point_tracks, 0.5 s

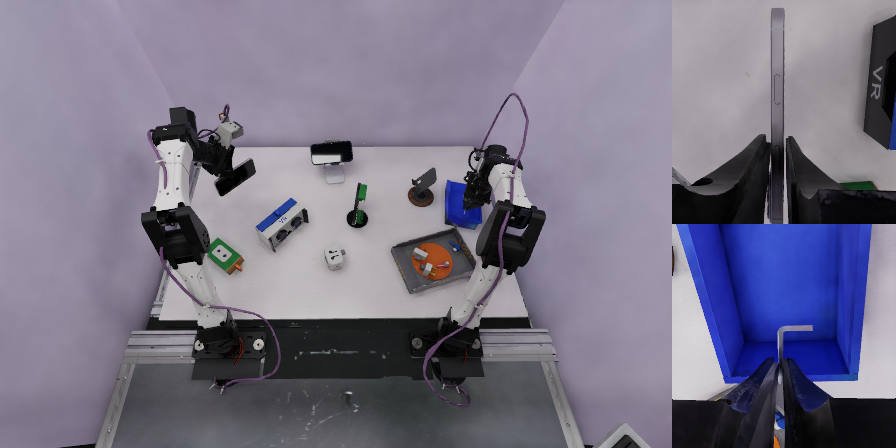R 435 -63 1048, 8 20 98, 95 27 -13, 2. L -324 -162 970, 43 1 90, 75 56 -36, 10. Camera 951, 0 -52 -85
0: (480.6, 194.3, 0.931)
1: (463.8, 204.0, 1.050)
2: (470.6, 205.8, 1.047)
10: (198.3, 164.1, 0.862)
11: (233.5, 173.7, 0.965)
12: (227.4, 168.9, 0.976)

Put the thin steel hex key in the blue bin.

0: (482.8, 190.4, 0.930)
1: (467.2, 198.9, 1.049)
2: (473.4, 200.3, 1.046)
10: (198.2, 164.1, 0.862)
11: (232.4, 172.9, 0.967)
12: (228.3, 169.7, 0.974)
